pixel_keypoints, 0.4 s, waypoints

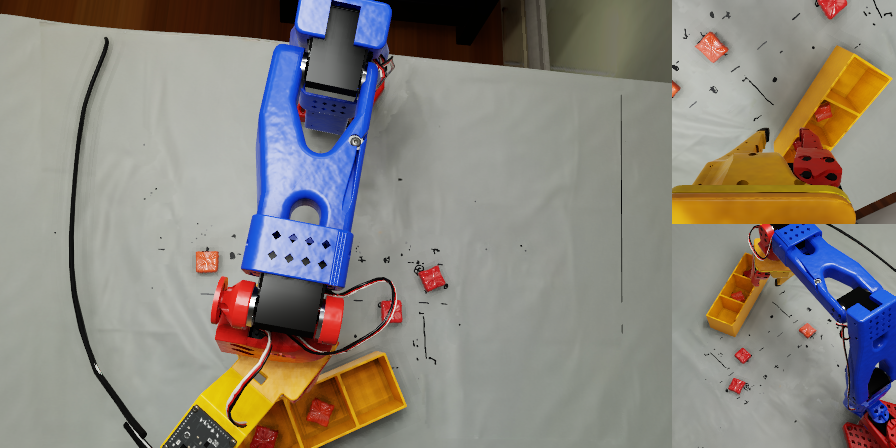R -41 112 379, -13 42 90, 78 61 -17, 26. Camera 464, 10 -22 -97

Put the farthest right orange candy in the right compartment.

R365538580377541578394630569
